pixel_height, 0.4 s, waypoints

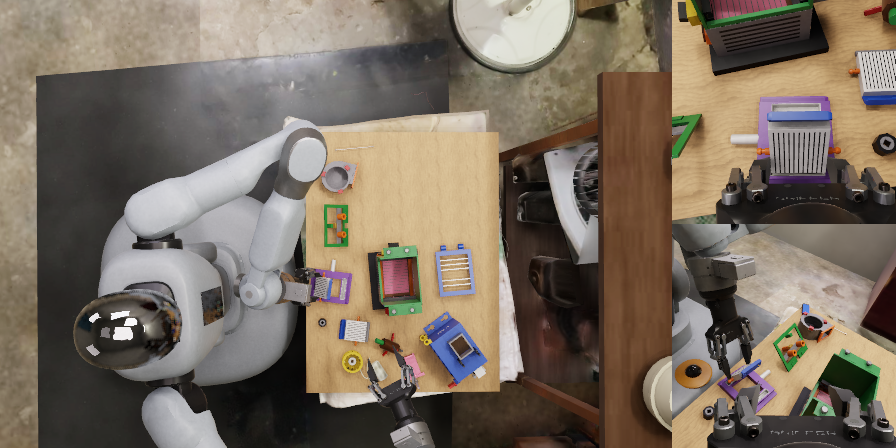R 148 1699 -294, -28 59 75, 83 -24 50, 65. L -1 1938 -150, 45 89 -6, -14 1 -99, 54. Camera 1992, 2 100 1, 100 -2 0

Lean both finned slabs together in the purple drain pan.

R382356293500500500501 L318286044500500500459
